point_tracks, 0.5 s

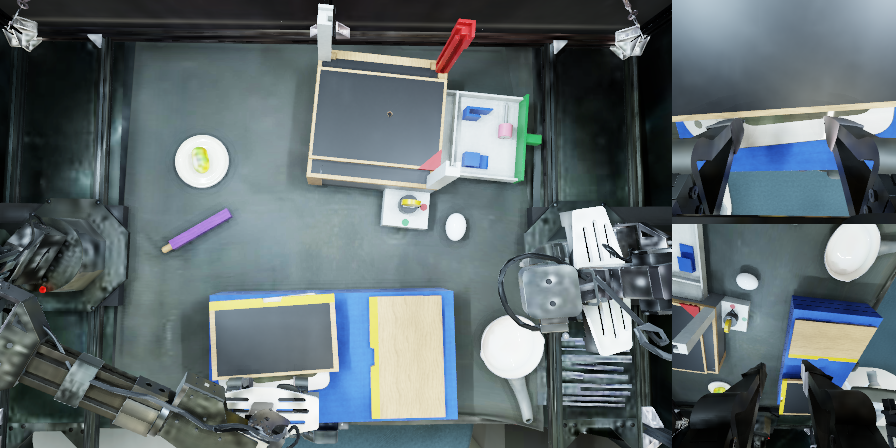R 247 70 555, -33 12 93, 13 99 -8, 32. L -100 251 698, -3 6 100, 100 1 3, 63. Camera 848, 2 -8 -100
0: (621.4, 278.8, 0.443)
1: (528.5, 259.1, 0.557)
2: (535.5, 299.9, 0.553)
10: (262.7, 409.7, 0.578)
11: (299.2, 382.2, 0.699)
12: (246.9, 382.1, 0.697)

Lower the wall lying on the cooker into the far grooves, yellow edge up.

0: (621.6, 278.9, 0.442)
1: (528.5, 259.0, 0.557)
2: (535.5, 300.2, 0.552)
10: (266.4, 401.3, 0.579)
11: (302.1, 373.7, 0.700)
12: (249.1, 375.1, 0.697)
